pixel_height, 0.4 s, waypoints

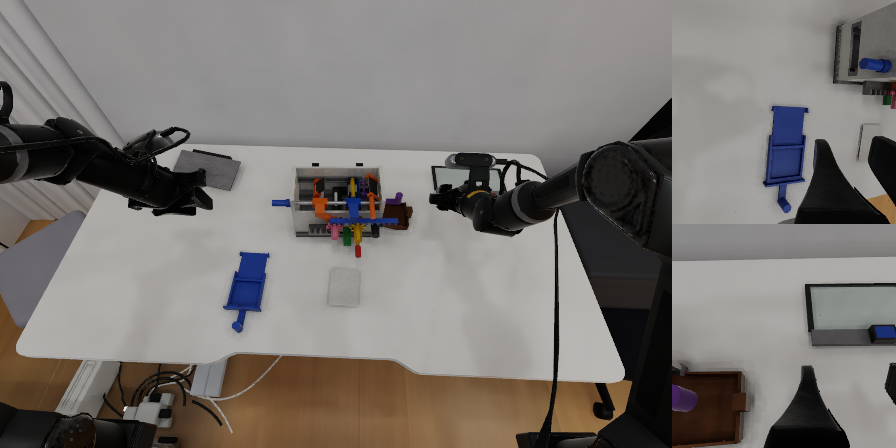R 266 580 459, 3 67 74, 100 0 -4, 52. L -247 479 352, 37 89 27, 92 -39 4, 31. Camera 684, 0 84 54, 100 0 0

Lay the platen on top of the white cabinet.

R479190047503501500501 L199205206500500500499
